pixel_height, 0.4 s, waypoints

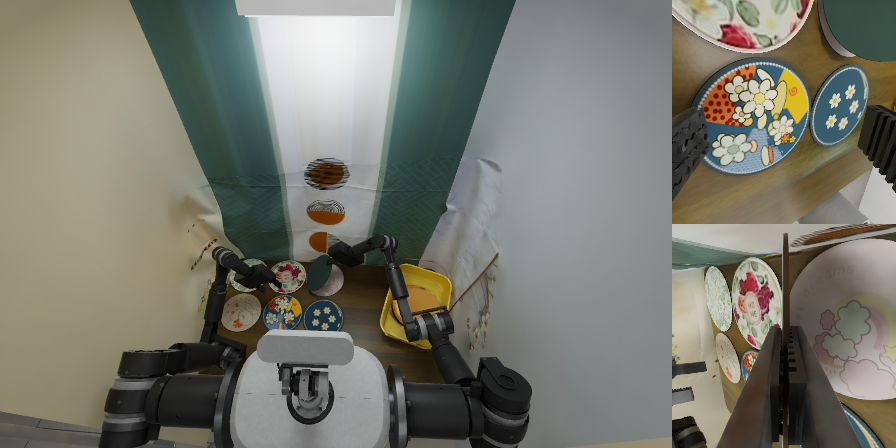R -34 1151 722, -69 72 11, 72 69 -4, 2. L -280 1149 598, 51 86 -2, 86 -51 -3, 80. Camera 1276, -1 77 63, 100 1 0

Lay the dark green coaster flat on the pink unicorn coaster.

R332263111500501501528 L271287127500500500501
